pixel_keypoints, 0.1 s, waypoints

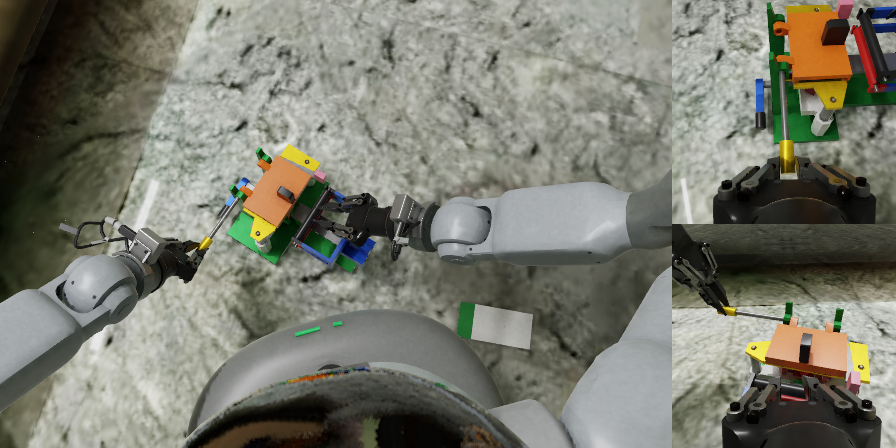R -32 -17 1102, -76 -10 64, 30 -93 22, 23. L -251 45 1124, 27 -16 95, 82 55 -14, 16. Camera 1261, 0 -24 -97

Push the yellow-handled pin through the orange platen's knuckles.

R535496500479505500487468501 L337553501373536502365527500
